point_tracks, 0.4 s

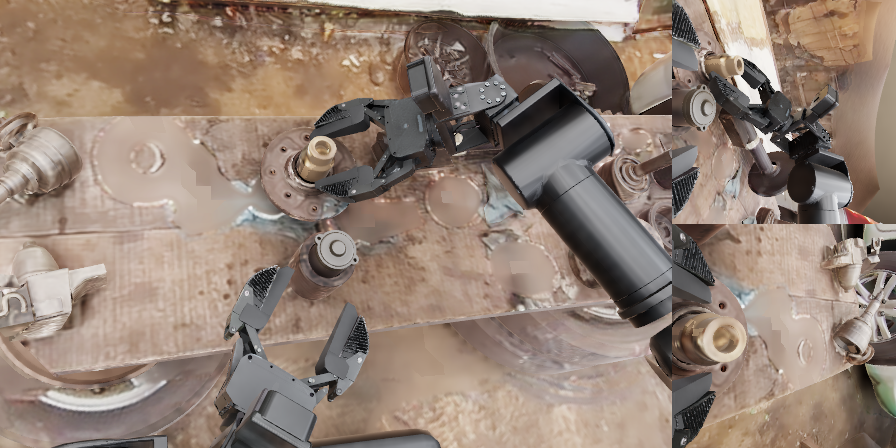R -29 -87 749, -93 22 30, -11 -94 34, 63. L -17 69 586, 37 -71 61, 85 52 9, 67. Camera 713, 27 -37 -89
0: (398.1, 138.5, 0.713)
1: (317.9, 188.8, 0.735)
2: (312.2, 134.9, 0.763)
10: (271.5, 386.0, 0.513)
11: (354.2, 308.3, 0.590)
12: (285.8, 267.4, 0.582)

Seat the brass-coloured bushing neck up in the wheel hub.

0: (400.7, 137.8, 0.710)
1: (320.1, 189.1, 0.732)
2: (314.1, 133.4, 0.761)
10: (271.5, 386.0, 0.513)
11: (354.7, 308.5, 0.590)
12: (285.4, 267.1, 0.582)
